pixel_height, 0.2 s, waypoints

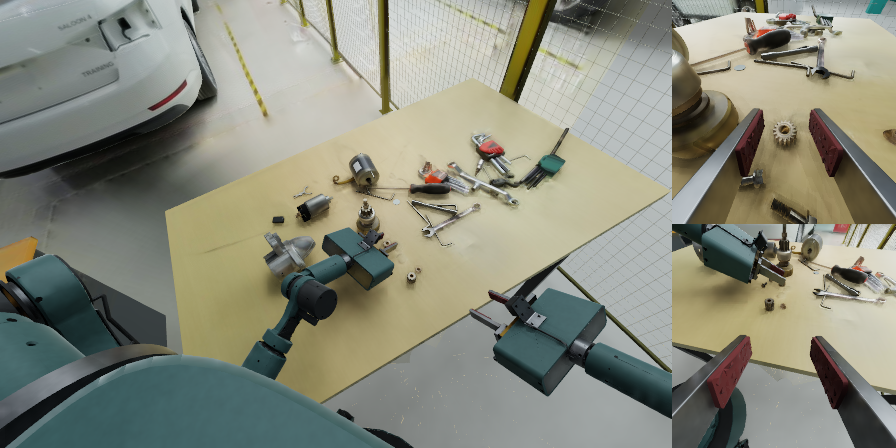R 191 560 189, -52 54 66, 79 0 62, 44. L 26 623 383, 65 48 59, 67 0 -74, 34. Base. Head 29 56. Camera 650, -13 80 58, 99 16 0

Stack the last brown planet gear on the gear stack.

R487306090500500500501 L386242023500500500499 B500500500 E498498
